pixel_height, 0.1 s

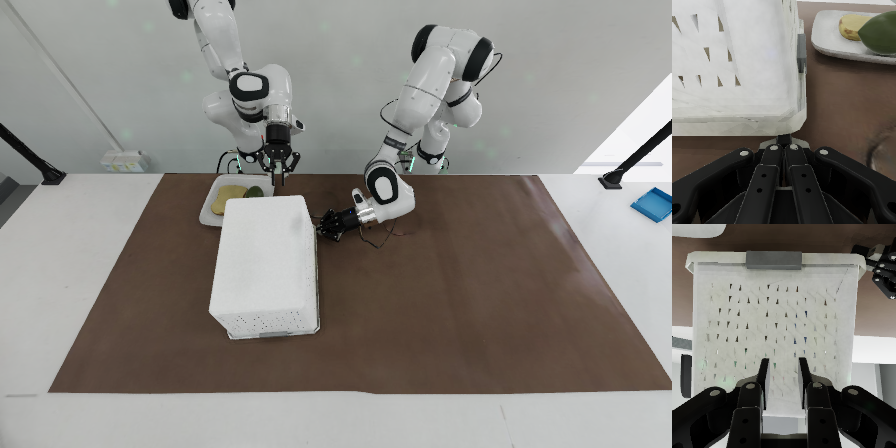R -171 590 585, 1 56 -83, 100 4 4, 26. L -68 766 521, -92 37 -13, -14 -1 99, 1. Camera 790, 1 81 59, 100 -1 0

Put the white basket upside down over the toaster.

R278182200 L317233025499498502499
